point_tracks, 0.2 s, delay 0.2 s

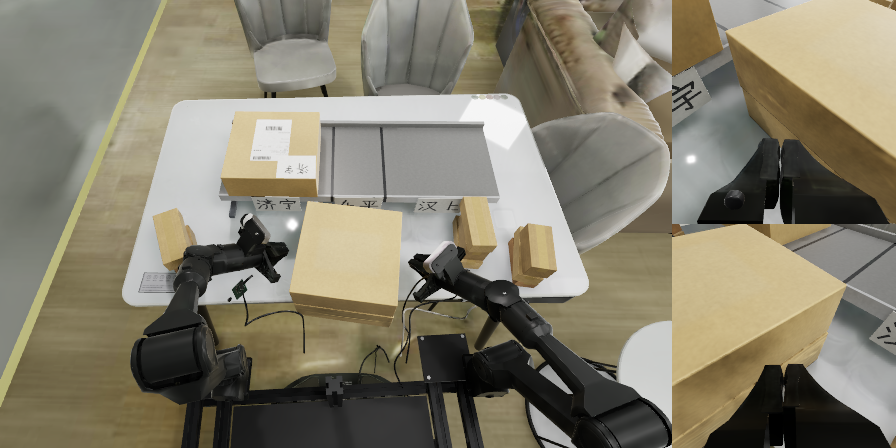R 189 88 865, -58 -26 77, 70 -64 31, 0. L -132 62 899, 67 -10 73, 58 69 -44, 0. Camera 954, -1 -50 -87
0: (460.4, 281.6, 0.772)
1: (414.6, 264.9, 0.862)
2: (420.1, 259.1, 0.868)
10: (238.6, 257.8, 0.811)
11: (283.7, 252.5, 0.895)
12: (279.4, 246.6, 0.903)

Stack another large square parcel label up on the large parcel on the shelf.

0: (455.8, 283.9, 0.785)
1: (410.4, 271.6, 0.876)
2: (415.5, 265.8, 0.883)
10: (240.1, 258.5, 0.821)
11: (285.4, 255.1, 0.902)
12: (281.4, 249.3, 0.912)
